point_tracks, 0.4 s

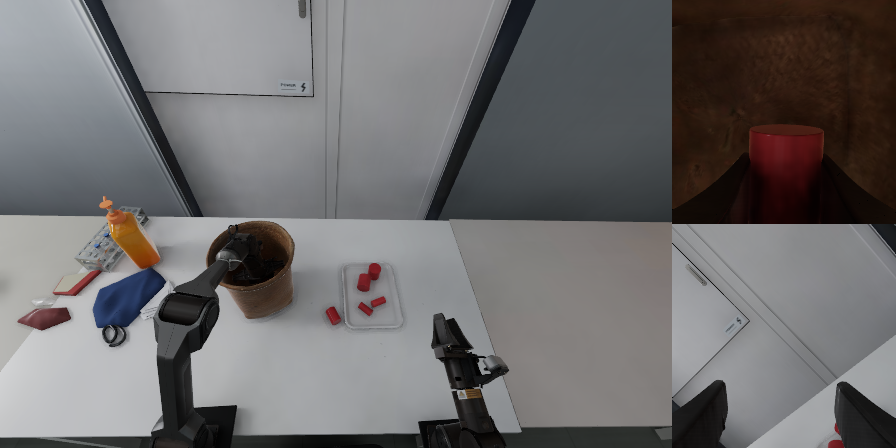R 258 231 637, -7 -82 56, 67 38 63, 61. L -239 194 930, 8 62 78, 95 -28 12, 35. Camera 897, 3 -68 -73
0: (463.9, 382.2, 0.569)
1: (439.2, 320.3, 0.611)
2: (453.7, 325.5, 0.663)
10: (254.6, 262.9, 0.836)
11: (273.7, 278.5, 0.933)
12: (257.7, 283.4, 0.926)

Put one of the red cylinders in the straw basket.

0: (463.8, 382.2, 0.569)
1: (439.2, 320.2, 0.611)
2: (453.8, 325.5, 0.663)
10: (257.3, 269.9, 0.863)
11: (272.1, 289.3, 0.948)
12: (266.7, 292.1, 0.943)
